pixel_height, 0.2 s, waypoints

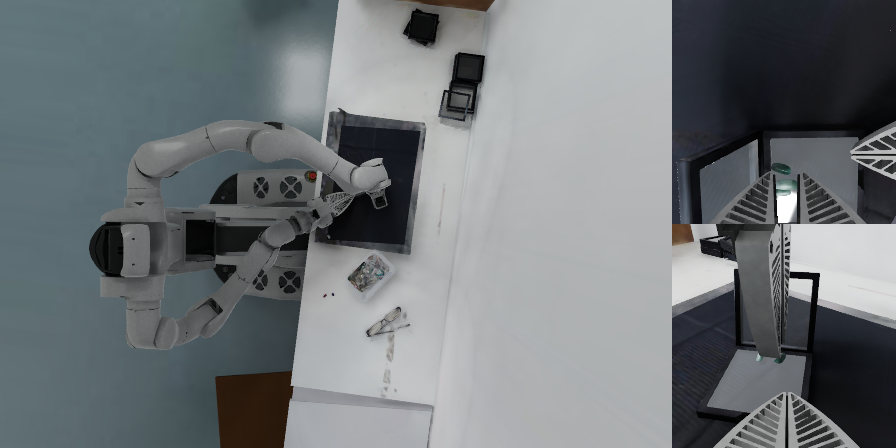R 58 1979 43, 76 50 42, 48 0 -88, 0. L 114 1962 90, -1 100 0, -94 -1 -33, 17. Camera 2003, 0 100 -3, 100 0 0

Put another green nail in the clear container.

R351195024500500500501 L368192073498499497497
